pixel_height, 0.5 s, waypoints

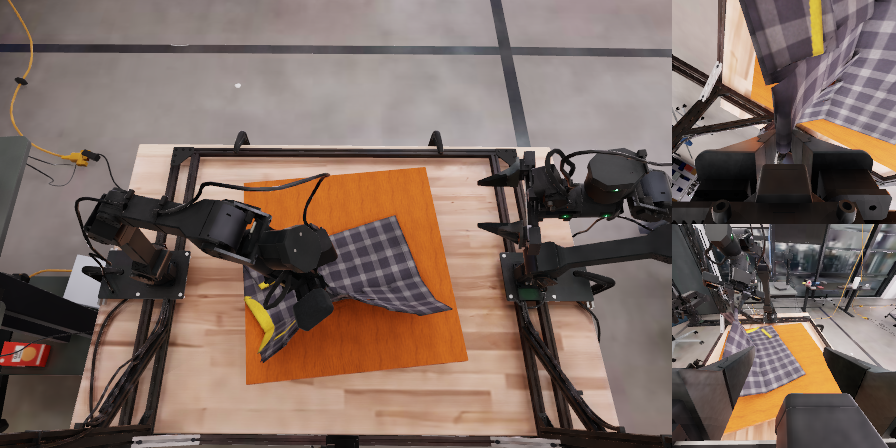R 261 650 330, -94 33 13, 13 0 99, 80. L -18 720 191, 59 79 -15, -31 40 87, 12. Camera 1024, 0 91 41, 100 0 0

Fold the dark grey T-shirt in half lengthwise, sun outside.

R485204374 L313256294492500496488
